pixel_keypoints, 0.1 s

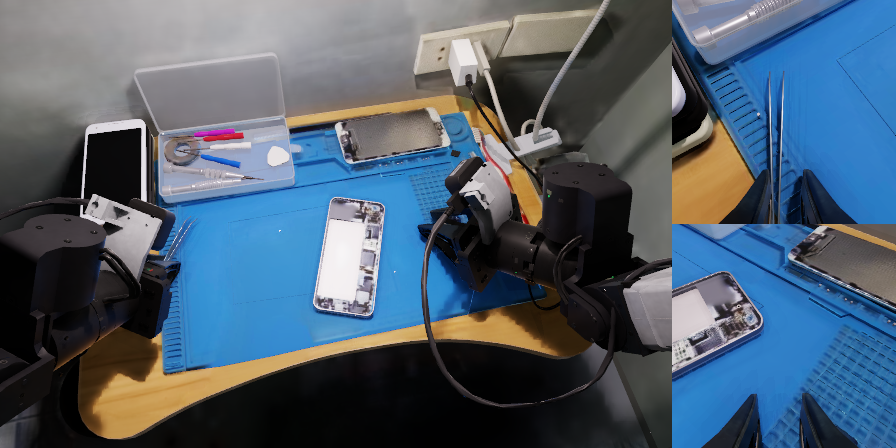R 122 1 587, -66 -24 71, 64 -68 36, 24. L -203 50 559, 23 -25 94, 93 33 -14, 19. Camera 548, 3 -44 -90

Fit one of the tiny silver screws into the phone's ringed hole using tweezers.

R688541500588517501606485499 L257626500342568501316554499
